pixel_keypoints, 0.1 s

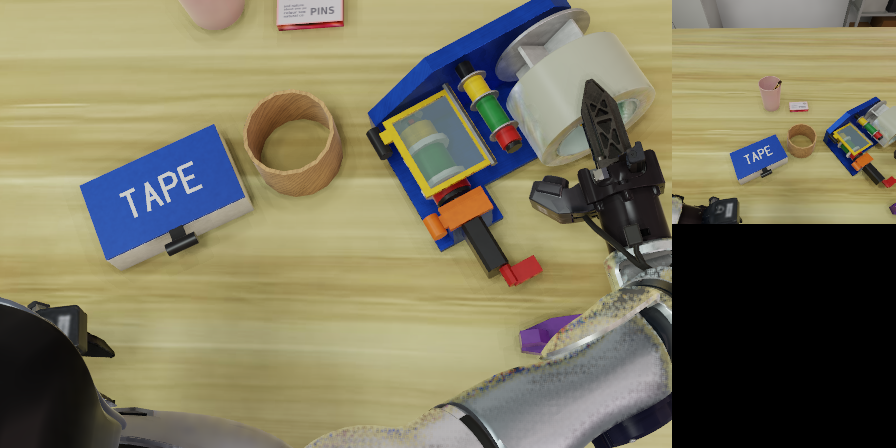R 213 -105 811, -21 -94 28, 28 22 93, 19. L -198 129 829, 68 30 67, -12 -86 50, 40. Camera 877, -14 -30 -94

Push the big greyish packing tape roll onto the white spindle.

R792497503750290514751303492 L141682500268674501268780499
